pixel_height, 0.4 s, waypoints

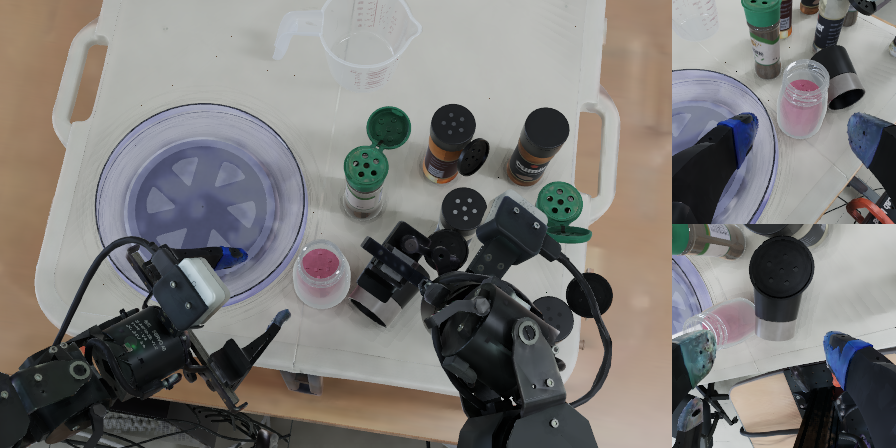R 78 791 191, -14 90 42, 80 35 -49, 68. L -65 807 194, 74 41 54, 59 0 -81, 59. Camera 911, 0 96 30, 100 0 0

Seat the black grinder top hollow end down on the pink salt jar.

R416276098496506502501 L262286104500500500501
